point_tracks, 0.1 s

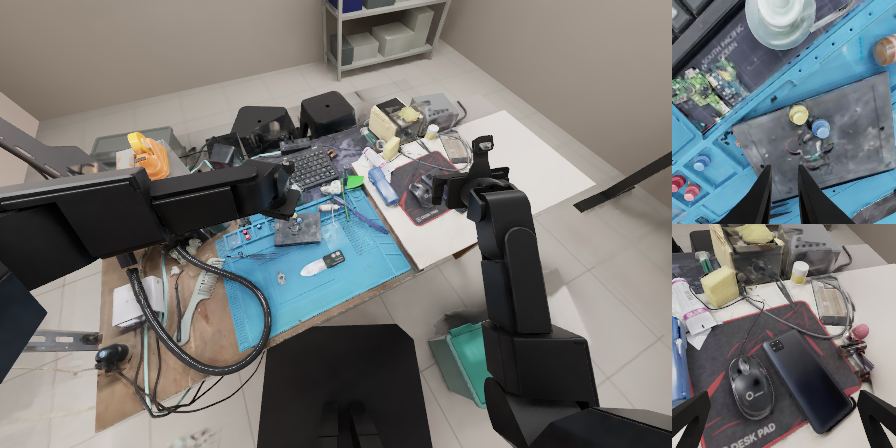R 282 -106 525, 6 -47 88, 99 -10 -12, 99. L -136 -20 591, 3 43 90, 97 21 -13, 17. Base. Camera 565, 0 -48 -87
0: (483.5, 197.7, 0.419)
1: (430.5, 181.6, 0.532)
2: (484.4, 175.4, 0.517)
10: (271.2, 190.6, 0.483)
11: (291.0, 217.7, 0.589)
12: (277.7, 214.9, 0.594)
base: (0.000, 0.000, 0.000)

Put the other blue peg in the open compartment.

0: (483.4, 197.6, 0.419)
1: (430.4, 181.6, 0.532)
2: (484.3, 175.3, 0.517)
10: (277.5, 190.8, 0.483)
11: (296.5, 218.2, 0.588)
12: (283.0, 215.1, 0.594)
